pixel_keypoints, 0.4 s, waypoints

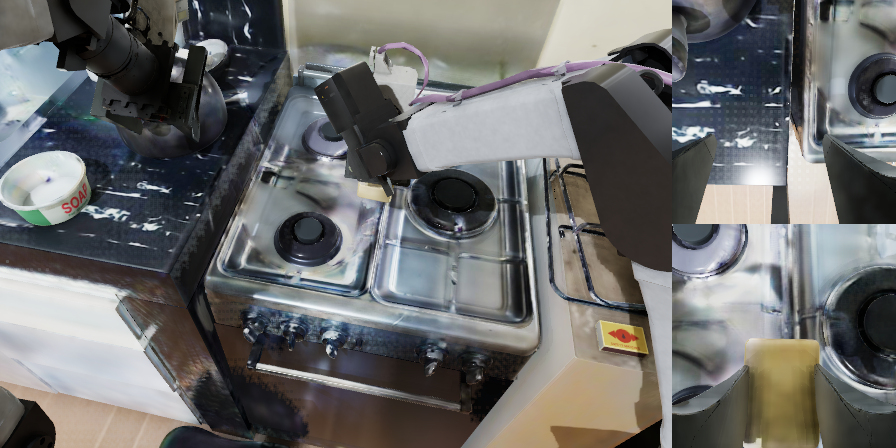R 68 -91 728, 16 -26 95, 98 16 -13, 43. L -226 -130 628, 11 11 99, 98 16 -13, 79. Camera 548, -1 -64 -77

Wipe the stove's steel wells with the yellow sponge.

R603532442582494451616501452 L280303500368362500296347500
